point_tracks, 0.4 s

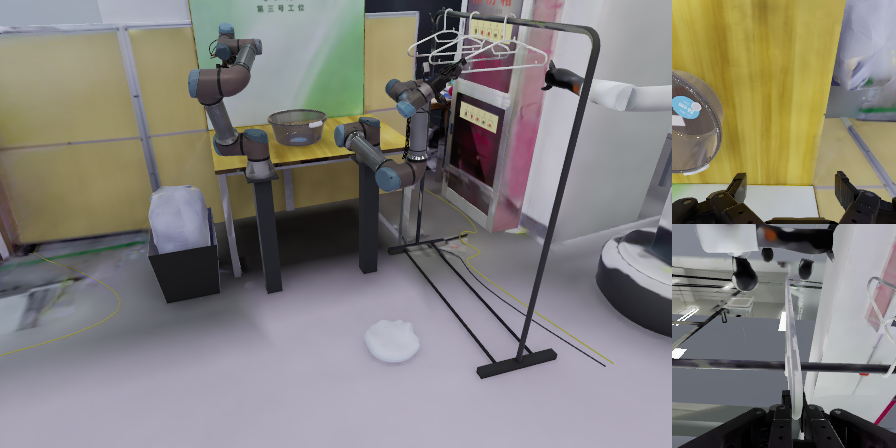R 520 -667 1824, 77 -63 -8, -28 -44 85, 10. L -573 -786 2432, -11 57 81, -95 17 -25, 88. Camera 1614, -2 -88 -47
0: (439.5, 81.1, 1.834)
1: (464.4, 62.5, 1.812)
2: (460.6, 61.5, 1.837)
10: (229.5, 61.6, 2.334)
11: (221.4, 81.6, 2.418)
12: (241.3, 79.8, 2.445)

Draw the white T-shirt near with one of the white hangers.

0: (439.5, 81.8, 1.834)
1: (463.8, 63.1, 1.816)
2: (461.3, 62.4, 1.834)
